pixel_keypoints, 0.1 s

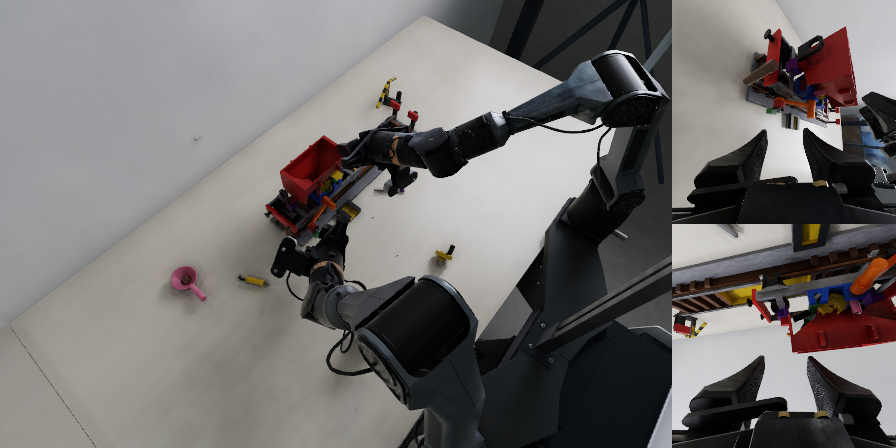R 36 -163 839, -60 -22 77, -75 48 -45, 56. L -19 33 818, -2 -41 91, 36 -85 -38, 46. Camera 797, 0 -52 -85

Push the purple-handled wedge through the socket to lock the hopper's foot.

R563383493539375504507387496 L490571500498501499484547501
